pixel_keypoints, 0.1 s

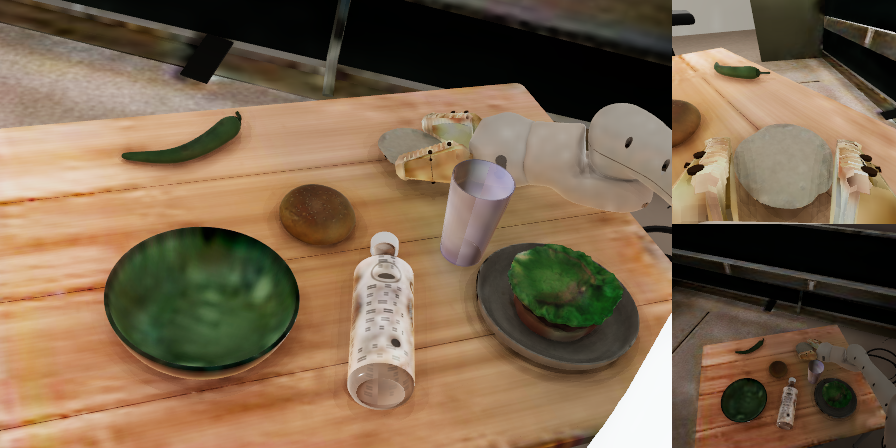R 102 -104 1137, -91 -10 39, 37 -59 72, 96. Camera 704, 13 -73 -67

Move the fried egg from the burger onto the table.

R663400506561424507586359504
